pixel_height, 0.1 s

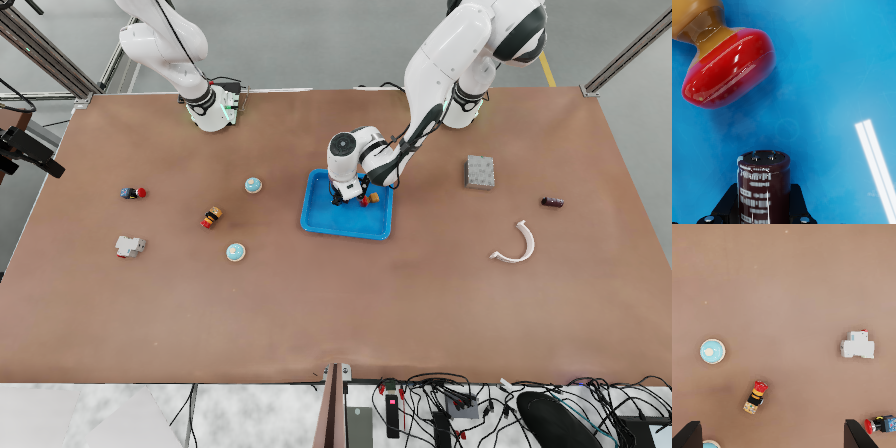R -569 427 254, -2 99 -14, -100 0 8, 88. L 8 924 430, -1 100 3, -35 3 -94, 32. Camera 948, -1 94 33, 100 1 0

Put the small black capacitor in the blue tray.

R038172521500500500501 L341199021496499498468
